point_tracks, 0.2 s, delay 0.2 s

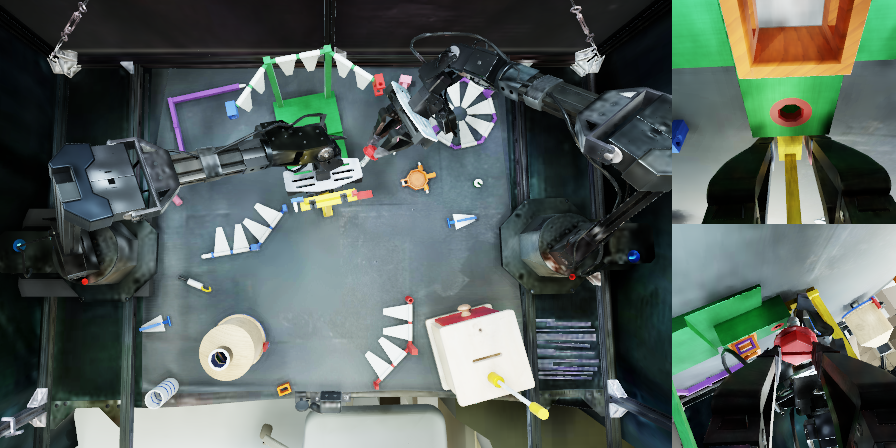R 80 -153 778, -57 58 58, 30 81 -51, 23. L -23 -50 846, 2 35 94, 98 -20 5, 20. Camera 857, 2 -9 -100
0: (417.2, 102.5, 0.708)
1: (372.2, 140.4, 0.789)
2: (379.7, 155.5, 0.768)
10: (322.5, 175.9, 0.733)
11: (334.6, 199.6, 0.847)
12: (316.7, 203.2, 0.845)

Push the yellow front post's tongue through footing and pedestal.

0: (417.3, 102.5, 0.708)
1: (374.2, 144.3, 0.783)
2: (377.7, 151.4, 0.773)
10: (322.4, 175.8, 0.733)
11: (337.3, 198.8, 0.847)
12: (313.5, 203.4, 0.844)
